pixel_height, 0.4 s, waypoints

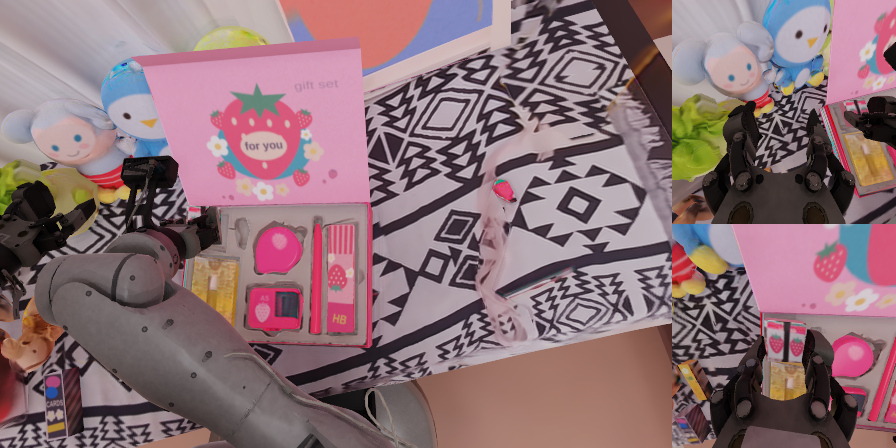R -323 604 141, -5 87 49, 100 4 3, 52. L -491 517 162, 21 59 78, 97 0 -26, 65. Camera 705, -16 96 21, 99 16 0

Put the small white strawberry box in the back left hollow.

R202224095497500499460 L068200188501500500501
